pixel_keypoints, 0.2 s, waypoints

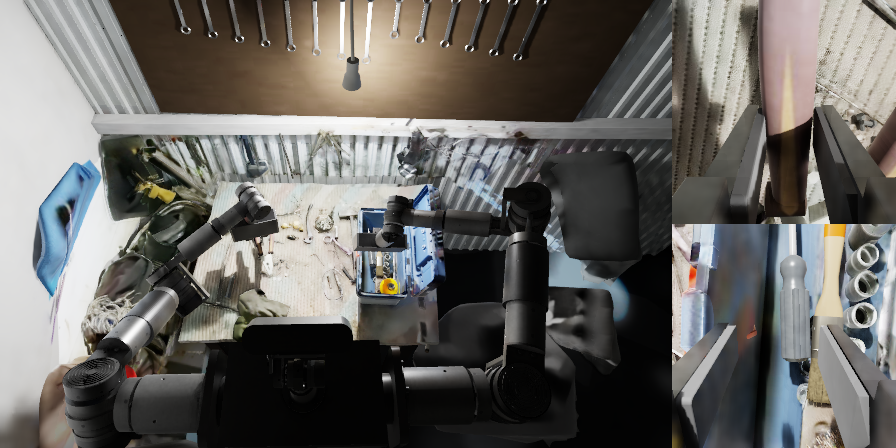R 123 81 1348, -9 21 97, 100 3 8, 32. L -268 65 1404, -4 53 85, 96 -22 18, 17. Camera 1319, 1 -54 -84

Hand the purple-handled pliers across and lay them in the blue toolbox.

R538522478524530480536530480 L430493477436517481431520482
